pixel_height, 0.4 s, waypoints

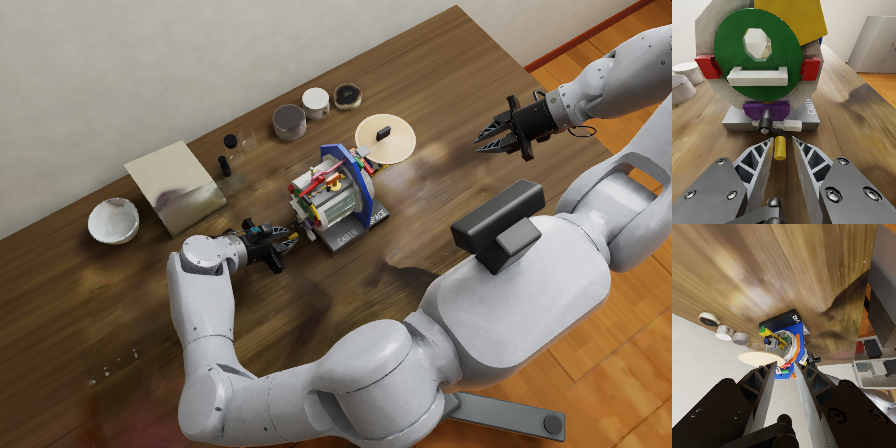R 296 877 581, -75 65 -6, 8 0 -100, 19. L -101 1064 453, 67 56 49, 59 0 -81, 22. Camera 1134, 0 91 42, 100 0 0

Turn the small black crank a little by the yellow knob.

R480145257500500500499 L289239073500500500502
